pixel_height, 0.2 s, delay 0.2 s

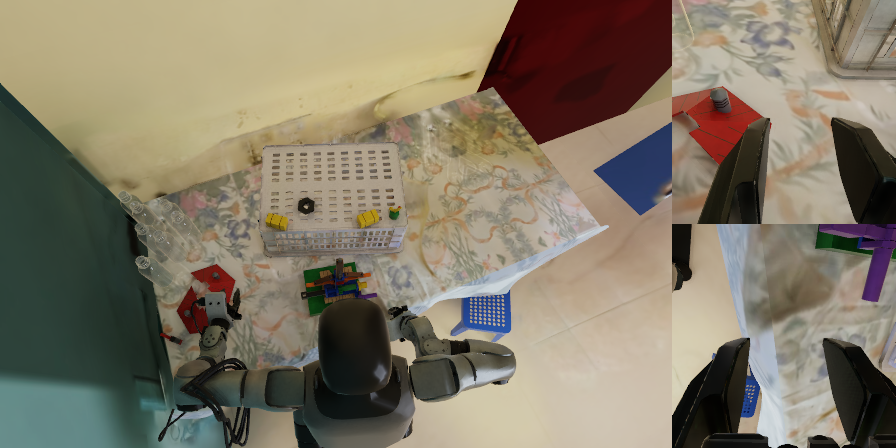R 159 1064 222, -21 92 33, -22 -38 90, 40. L -287 1060 295, 5 43 90, 100 -6 -2, 34. Camera 1163, 0 90 43, 100 0 0

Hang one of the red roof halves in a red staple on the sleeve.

R391317102499504505499 L226299092495492503501
